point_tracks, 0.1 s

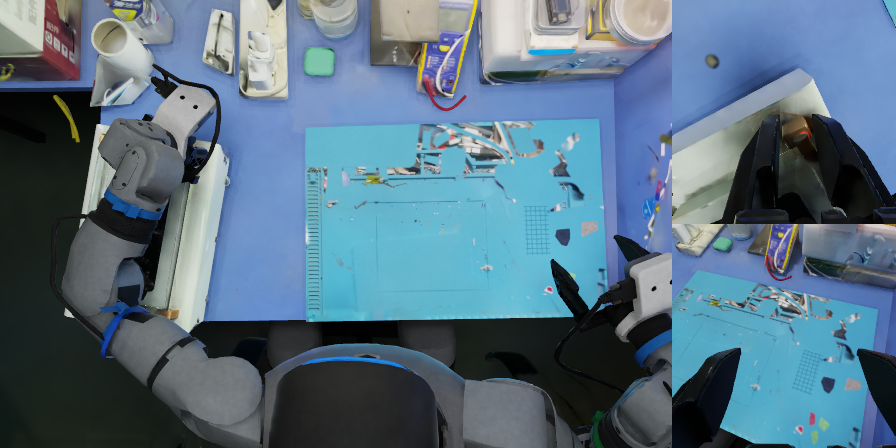R 305 38 641, -30 -71 64, 94 -34 7, 82. L -198 -104 748, 17 -11 98, 81 59 -7, 22. Camera 847, -4 -8 -100
0: (658.0, 339.6, 0.564)
1: (550.9, 270.0, 0.637)
2: (627.4, 240.8, 0.644)
10: (151.8, 148.3, 0.631)
11: (206.9, 159.0, 0.747)
12: (183.4, 141.8, 0.750)

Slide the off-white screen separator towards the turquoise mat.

0: (658.1, 339.6, 0.564)
1: (551.0, 269.9, 0.637)
2: (627.5, 240.8, 0.644)
10: (176.4, 147.5, 0.624)
11: (225.4, 154.2, 0.739)
12: (215.1, 144.7, 0.741)
